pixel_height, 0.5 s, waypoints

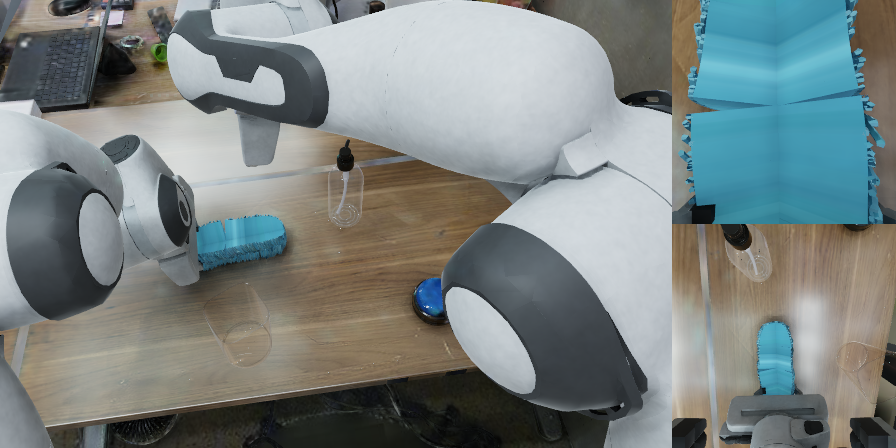R -127 567 561, -18 98 -4, 19 0 -98, 78. L -259 842 543, 18 98 5, 20 1 -98, 62. Camera 880, 0 82 58, 100 0 0

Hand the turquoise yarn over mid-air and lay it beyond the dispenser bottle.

R249135313 L192237072499500499493
